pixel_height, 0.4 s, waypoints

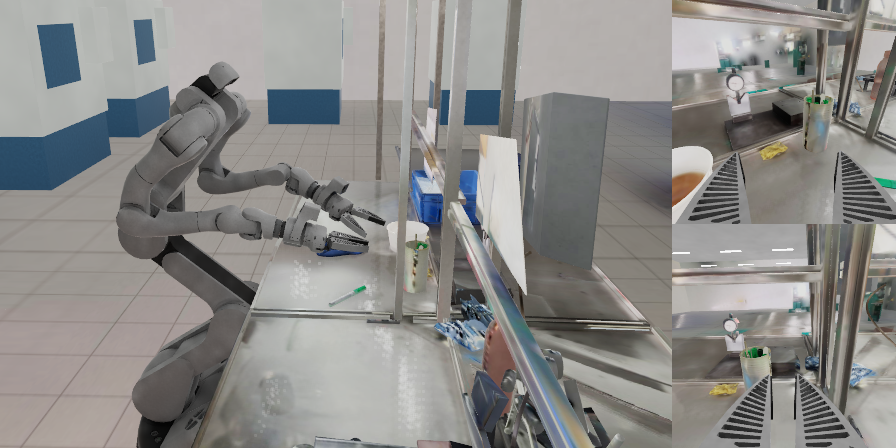R 81 661 1624, 98 21 -2, -2 3 -100, 29. L 126 697 1870, 79 36 -50, -53 0 -85, 119. Camera 837, 0 34 94, 100 0 0

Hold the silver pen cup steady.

R394243170498494482501 L397250102499541499499
